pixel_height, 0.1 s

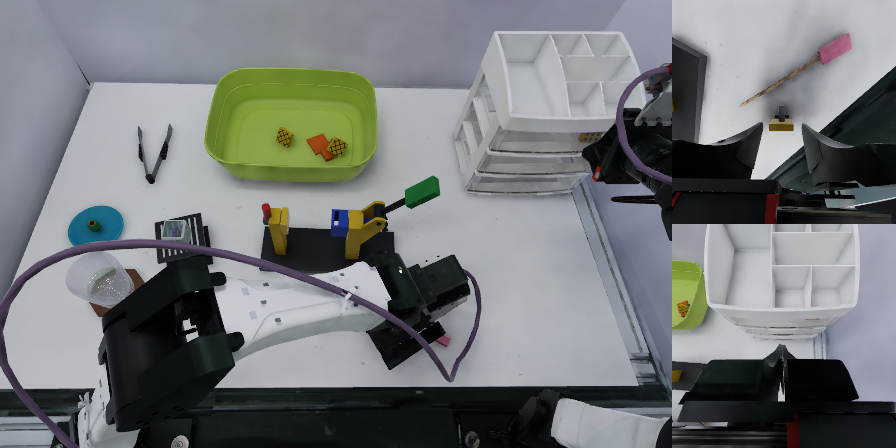R 417 477 406, -3 44 90, 100 1 3, 0. L 93 677 164, 20 97 11, 49 0 -87, 64. Camera 704, 2 87 49, 100 -3 0

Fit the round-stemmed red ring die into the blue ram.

R593149229500500500500 L380335028500500500496
